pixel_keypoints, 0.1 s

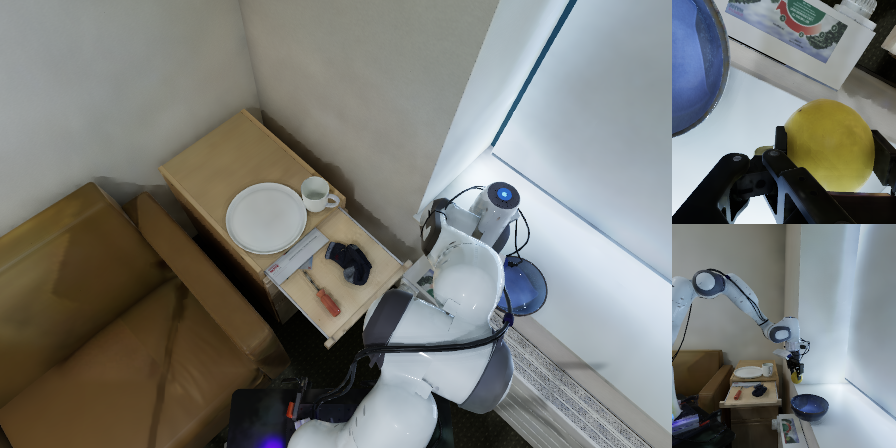R 366 54 1229, 4 33 94, -93 -32 15, 61. Camera 1290, 2 -44 -90

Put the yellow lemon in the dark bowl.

R678551453672574459657562457
